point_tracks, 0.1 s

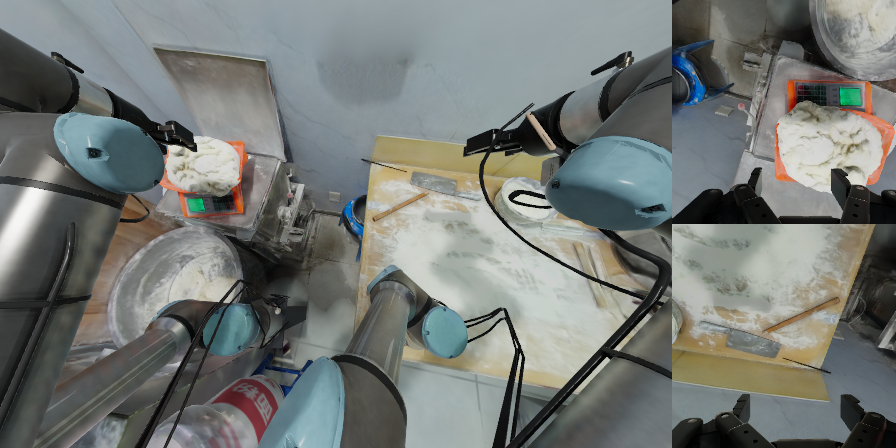R 336 -162 423, 1 -12 99, -100 2 2, 88. L -390 -188 467, -3 -3 100, -99 10 -3, 70. Camera 770, -1 -39 -92
0: (543.0, 132.1, 0.303)
1: (509.6, 151.1, 0.422)
2: (461.1, 152.4, 0.423)
10: (126.9, 124.3, 0.347)
11: (160.7, 150.0, 0.466)
12: (197.4, 146.9, 0.468)

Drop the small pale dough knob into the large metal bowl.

10: (110.5, 108.6, 0.383)
11: (143.6, 140.1, 0.499)
12: (178.8, 134.6, 0.506)
